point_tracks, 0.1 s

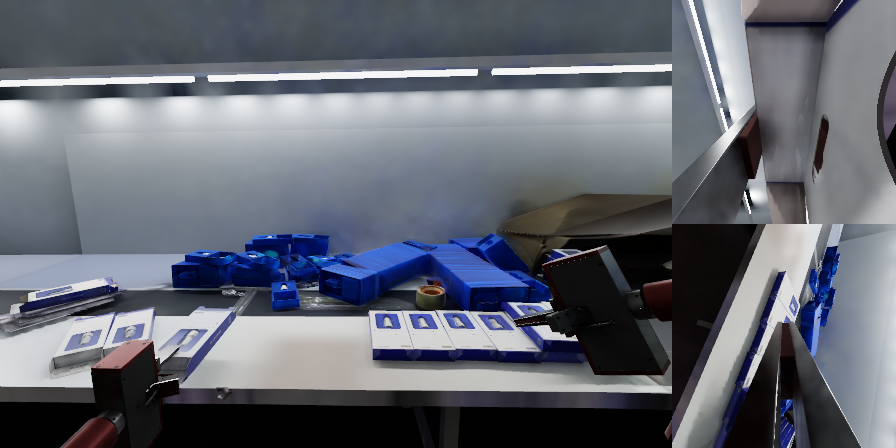R 313 159 529, -50 37 78, -30 -92 24, 0. L -304 250 590, 5 -17 98, 1 99 17, 28. Base. Camera 432, -1 -98 -18
0: (610.5, 308.6, 0.435)
1: (528.3, 326.5, 0.526)
2: (522.9, 314.5, 0.531)
10: (125.4, 407.3, 0.472)
11: (172.3, 371.4, 0.594)
12: (169.7, 347.5, 0.586)
base: (0.000, 0.000, 0.000)

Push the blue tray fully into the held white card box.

0: (610.7, 308.6, 0.435)
1: (528.5, 326.6, 0.526)
2: (523.1, 314.6, 0.531)
10: (120.4, 401.3, 0.470)
11: (175.7, 366.1, 0.590)
12: (173.4, 344.0, 0.583)
